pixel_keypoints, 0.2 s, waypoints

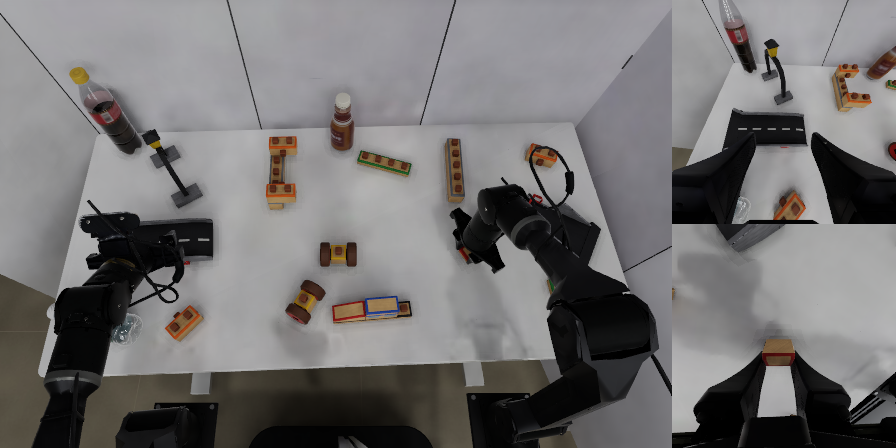R 277 61 881, 2 44 90, 49 78 -39, 31. L -324 27 730, -8 -36 93, 99 -9 5, 68. Camera 852, 0 -43 -90

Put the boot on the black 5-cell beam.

R646507478622533478636553485 L289570500344520500290526500
